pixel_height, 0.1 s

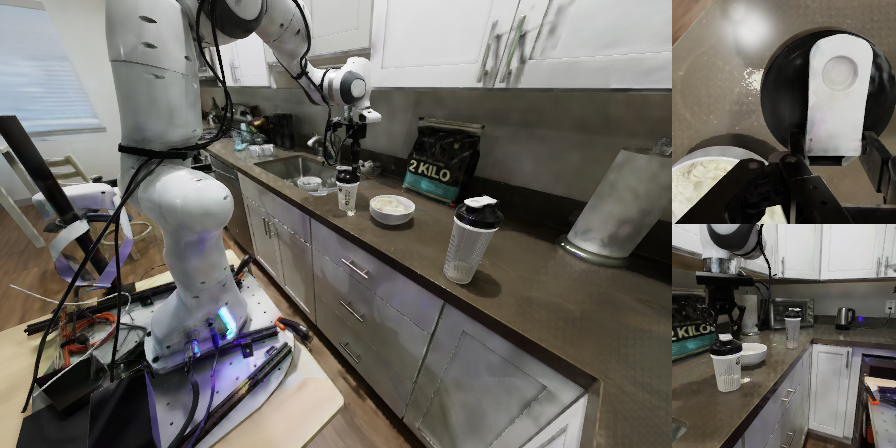R 74 269 878, 1 100 0, 7 0 100, 42. Camera 628, 0 51 86, 100 -1 0

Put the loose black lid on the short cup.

R354169358500500500460
